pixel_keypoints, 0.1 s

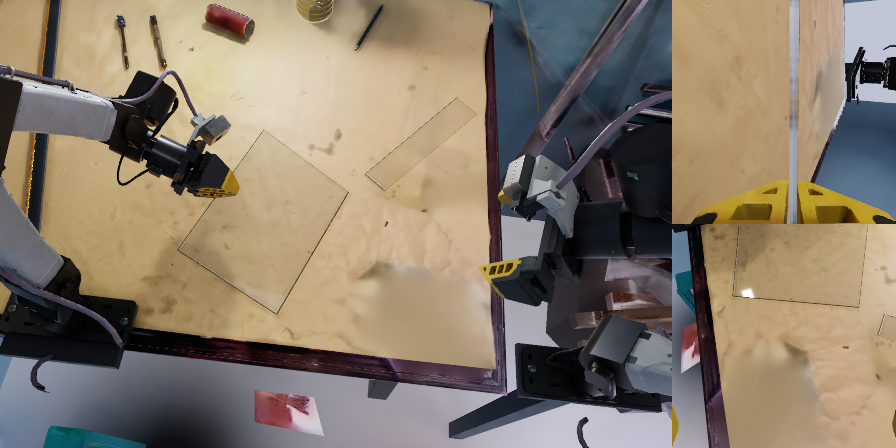R 187 10 603, -73 4 68, 35 -84 43, 93. L -170 -59 859, 86 42 28, 40 -22 -89, 2. Camera 820, 2 -45 -89

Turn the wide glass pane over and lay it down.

R776508500652581498674452502 L330407518400455511399460506
